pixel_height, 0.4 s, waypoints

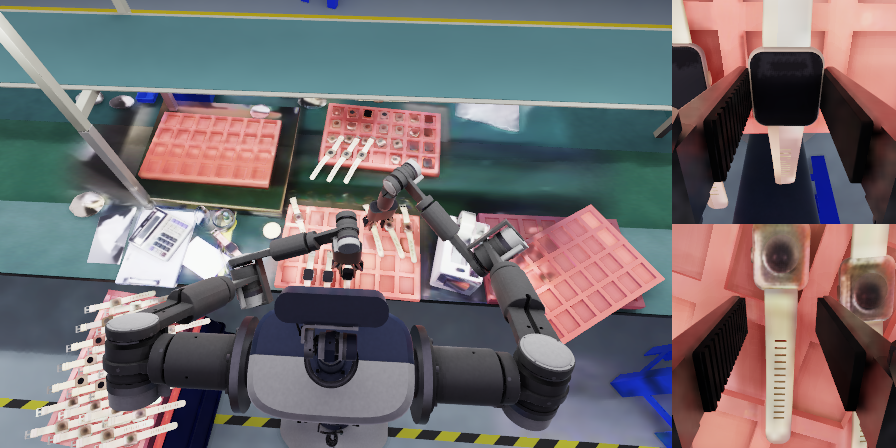R 140 1214 647, -4 99 14, 98 0 22, 39. L 35 1211 463, 3 100 -8, 99 -4 -10, 36. Camera 1280, 0 88 48, 100 0 0

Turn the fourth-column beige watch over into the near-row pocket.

R375229044499500500501 L348277047499500499494
